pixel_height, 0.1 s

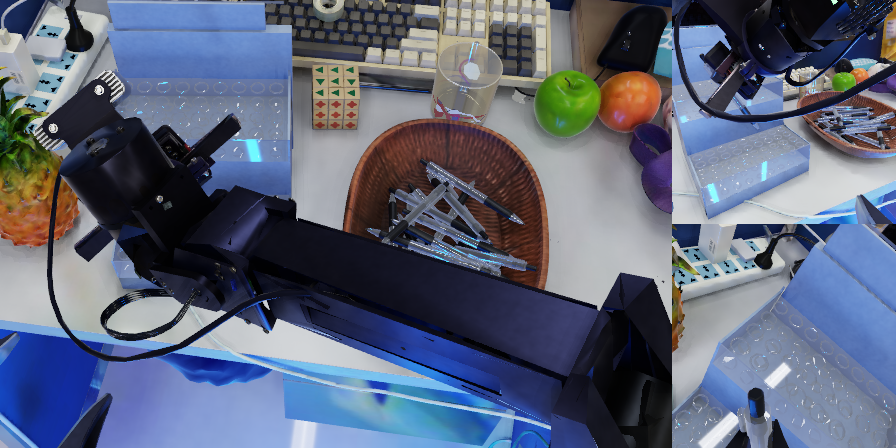R -148 531 420, -29 47 83, 76 -42 50, 9. L -195 539 211, 52 2 85, 85 1 -52, 88. Camera 724, 3 83 55, 100 -4 0

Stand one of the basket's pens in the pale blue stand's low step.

R134148197504508522491 L051376186
